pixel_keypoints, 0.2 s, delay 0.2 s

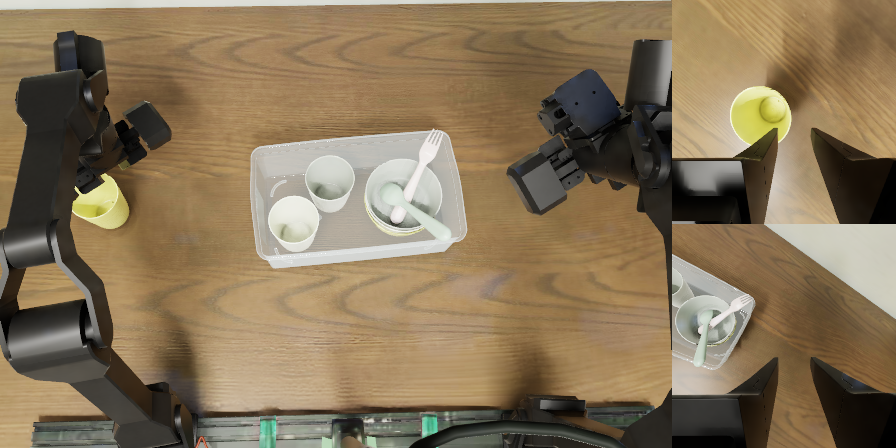R 277 -98 680, -6 -23 97, 84 -54 -8, 29. L -330 -77 825, -22 23 95, 75 -58 31, 30. Camera 888, 1 -32 -95

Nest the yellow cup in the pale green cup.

R781394500708397501747360500 L259378502288410501261436502
